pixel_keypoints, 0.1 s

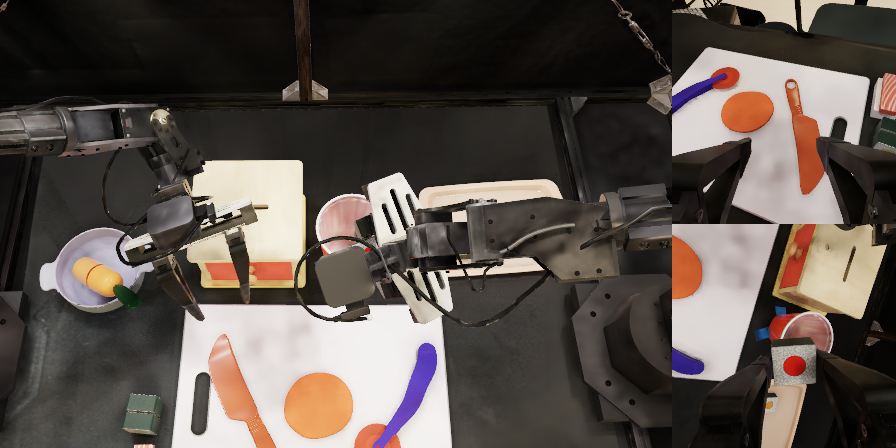R 38 35 731, -41 13 90, -36 -93 -3, 36. L -135 94 755, 32 93 18, -93 34 -10, 49. Camera 866, 2 -44 -90

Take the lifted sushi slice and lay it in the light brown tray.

R619473558571534546561485554 L317527482313667522373650515
